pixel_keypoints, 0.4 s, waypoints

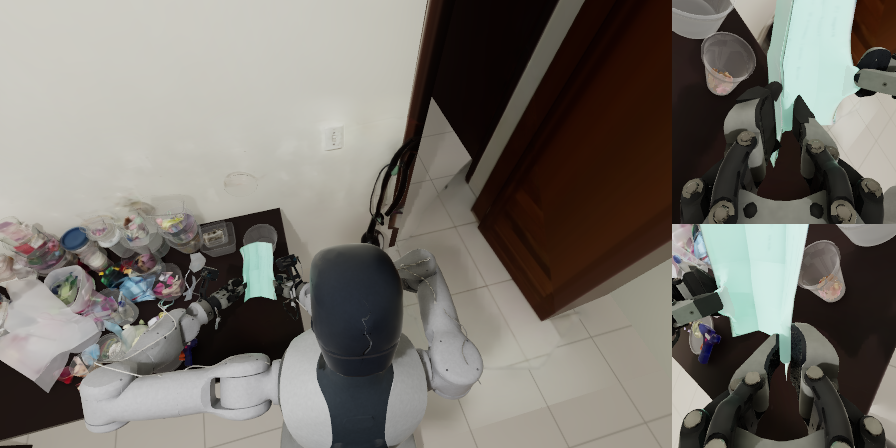R -219 210 1225, -74 -13 66, 67 -19 71, 8. L -336 221 1219, 59 -39 71, 78 5 -62, 8. Camera 1349, -1 -53 -85

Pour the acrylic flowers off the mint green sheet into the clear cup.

R463606494439596500443593494 L383629493411602500408601494
